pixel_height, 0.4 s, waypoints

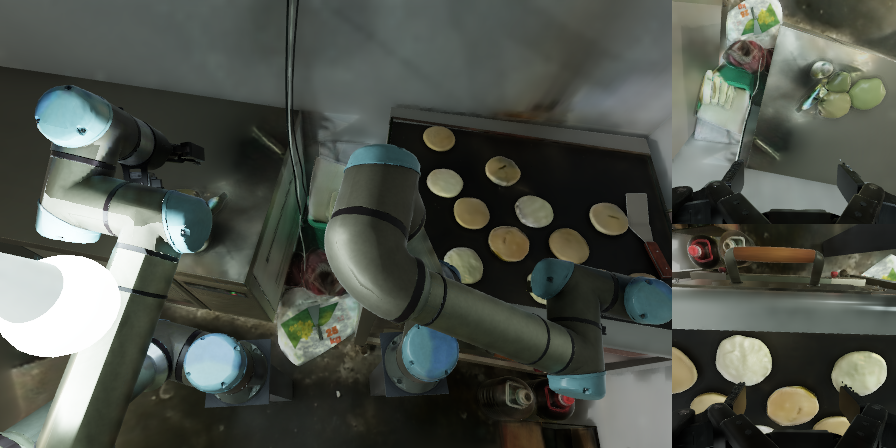R 524 861 269, 5 94 35, -99 0 15, 88. L -337 603 469, -3 89 46, -100 0 -6, 87. Camera 1178, 0 88 47, 100 0 0

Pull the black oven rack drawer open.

R557304284498503500500
